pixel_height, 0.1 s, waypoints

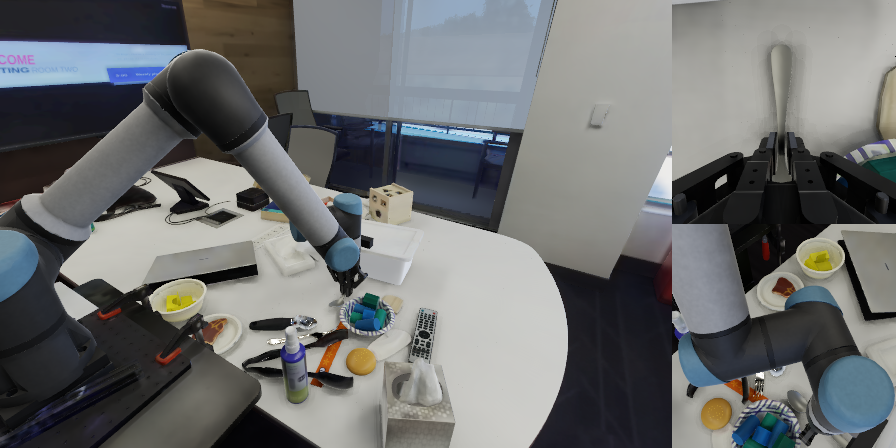R 26 625 779, -1 100 0, 86 1 -51, 9. Camera 658, 0 46 89, 100 1 0

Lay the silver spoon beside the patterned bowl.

R346293021500500500491
